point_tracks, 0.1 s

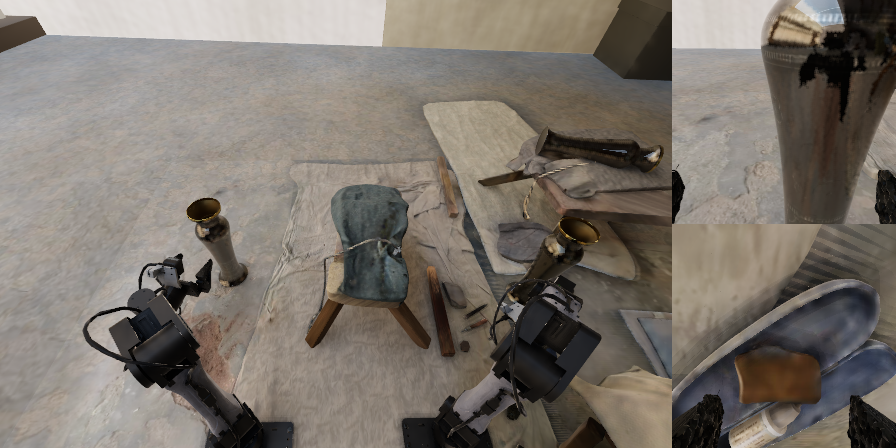R 523 337 805, 26 75 60, 91 -40 10, 62. L -400 104 853, 21 -75 63, 98 15 -15, 93. Camera 870, 0 -68 -73
0: (538.2, 325.7, 0.733)
1: (518.9, 357.2, 0.801)
2: (544.8, 343.5, 0.809)
10: (170.7, 299.1, 0.777)
11: (212.7, 264.2, 0.844)
12: (176.5, 257.3, 0.861)

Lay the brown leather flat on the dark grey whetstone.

0: (537.8, 329.8, 0.746)
1: (517.7, 361.0, 0.813)
2: (543.7, 347.9, 0.822)
10: (166.5, 297.3, 0.747)
11: (210.0, 261.1, 0.818)
12: (172.1, 255.4, 0.835)
